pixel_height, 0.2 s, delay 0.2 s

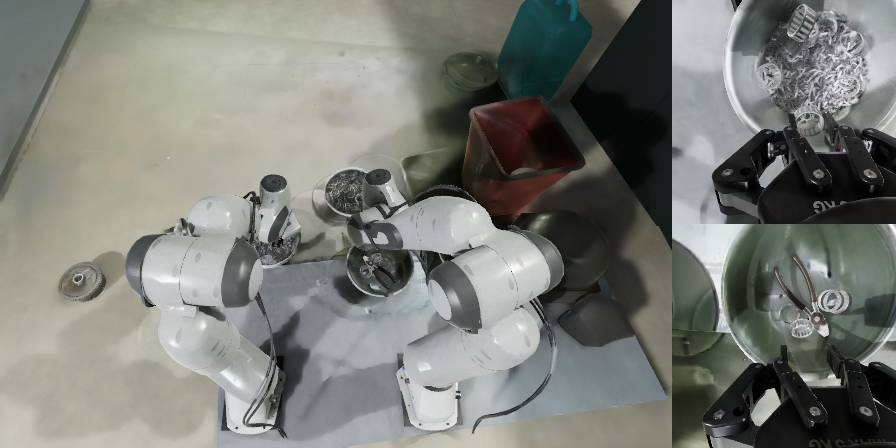R 145 1098 556, 9 99 -7, -98 8 -16, 49. L -185 1127 584, -7 100 2, 14 -1 99, 36. Camera 1217, 0 87 50, 100 0 0

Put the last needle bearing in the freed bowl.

R387238143499501500538 L290239109502513497464
